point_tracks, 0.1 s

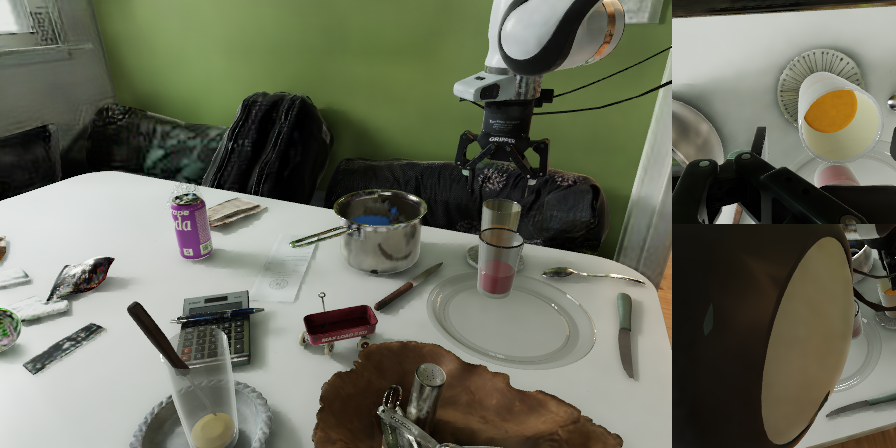R 286 -54 780, 3 89 45, 86 20 -47, 88. Camera 428, -3 -90 -43
0: (505.6, 127.0, 0.725)
1: (465.8, 188.6, 0.805)
2: (528.2, 199.0, 0.754)

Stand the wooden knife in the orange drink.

0: (498.7, 115.2, 0.681)
1: (459.1, 181.3, 0.763)
2: (524.2, 192.1, 0.708)
